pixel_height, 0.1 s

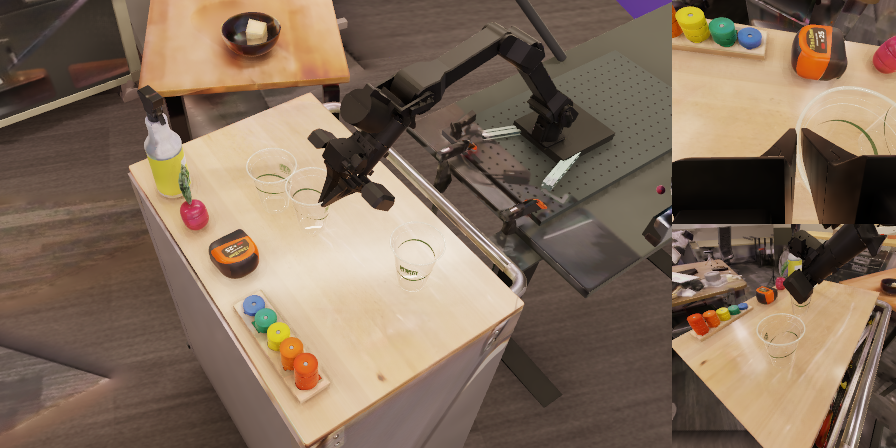R -15 812 740, -61 70 -37, -61 -13 78, 3. Camera 920, 0 76 65, 100 0 0

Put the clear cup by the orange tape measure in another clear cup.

R326198113500500500499
